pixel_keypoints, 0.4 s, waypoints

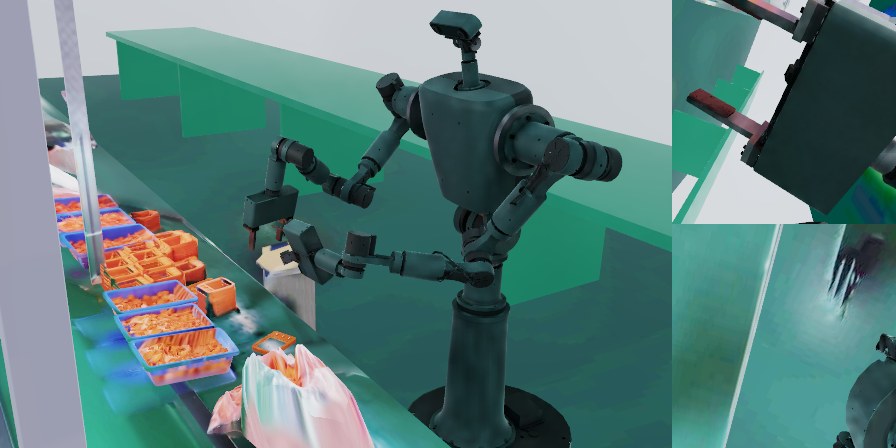R -189 44 2052, -17 86 48, 70 -23 67, 86. L -129 41 1905, -60 -24 77, -33 -80 -50, 86. Base. Camera 868, 0 -94 -34

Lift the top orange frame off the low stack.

L476544500441499500456549500 B520496505
